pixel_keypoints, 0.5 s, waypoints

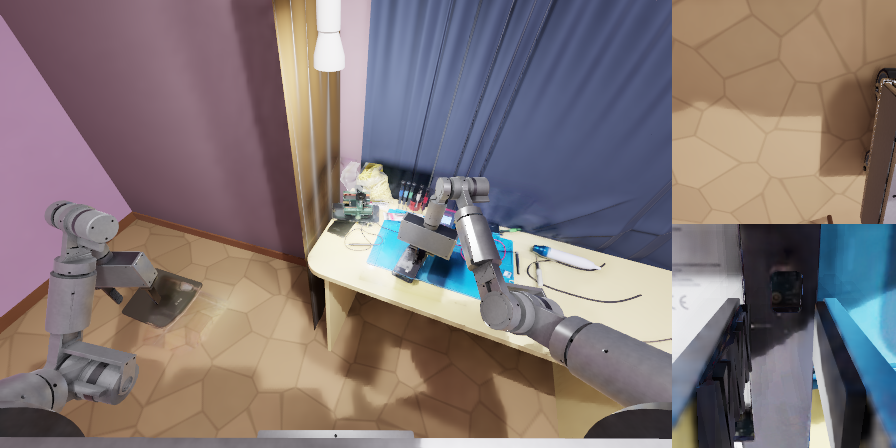R 272 125 959, -2 73 68, 85 37 -37, 20. L -532 200 779, 1 73 68, 100 0 -1, 96. Base. Camera 803, 0 -71 -71

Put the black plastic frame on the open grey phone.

R589519504577554502586559506 L279570500
